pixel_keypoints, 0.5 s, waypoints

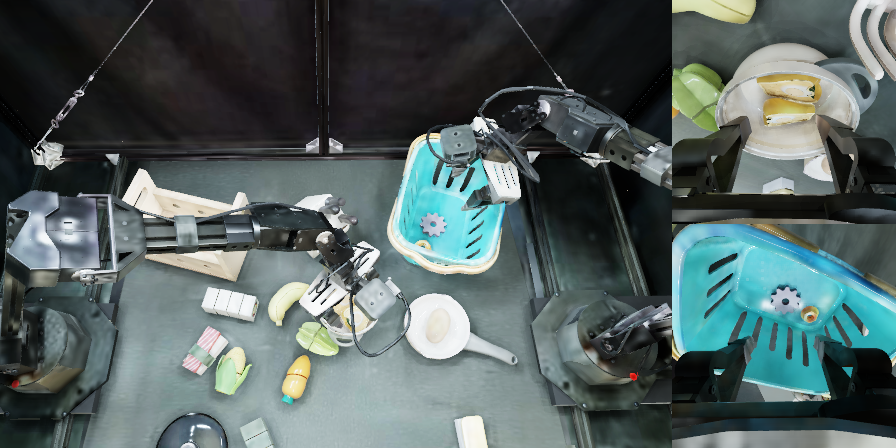R 223 -61 827, -38 45 81, 12 89 -44, 61. L 28 150 824, 26 67 70, 70 -63 34, 62. Camera 850, 1 -44 -90

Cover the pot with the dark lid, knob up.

R670392500 L493551455525591460499634464
